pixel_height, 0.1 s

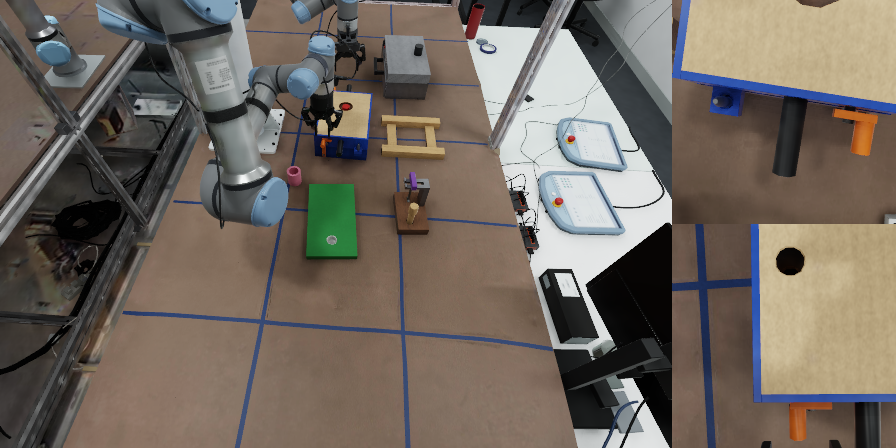R -38 841 993, 0 100 0, 99 0 -11, 42. L 52 842 1380, 1 100 3, -100 1 -3, 88. Camera 986, 1 82 58, 100 -1 0

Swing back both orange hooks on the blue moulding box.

R323132145500500500499 L334076147497516502500
